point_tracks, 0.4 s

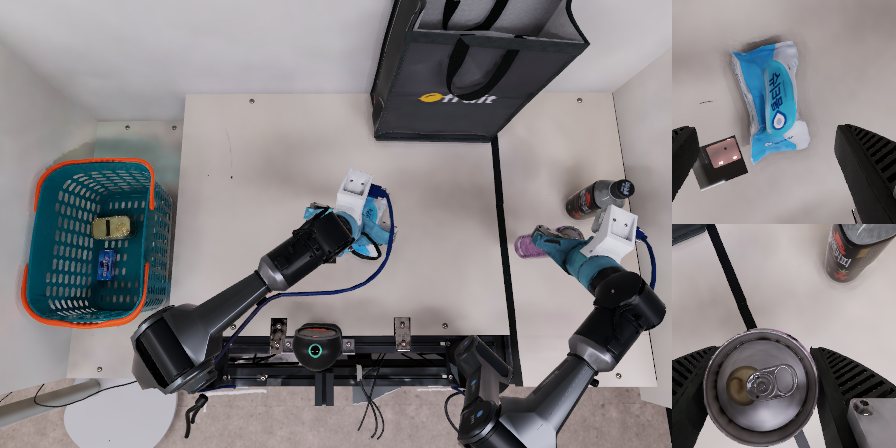R 424 30 768, 13 -31 94, 92 40 0, 57. L 43 -3 814, 24 -10 97, 93 29 -20, 93. Camera 1095, 0 -21 -98
0: (588.9, 265.7, 0.655)
1: (541.6, 231.8, 0.768)
2: (578.7, 248.1, 0.768)
10: (344.2, 228.7, 0.698)
11: (384.6, 230.7, 0.802)
12: (331.0, 214.1, 0.825)

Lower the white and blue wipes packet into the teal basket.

0: (610.2, 267.8, 0.671)
1: (577.9, 241.4, 0.785)
2: (593.7, 251.7, 0.783)
10: (356.6, 231.6, 0.722)
11: (388.4, 230.5, 0.835)
12: (333.9, 222.3, 0.847)
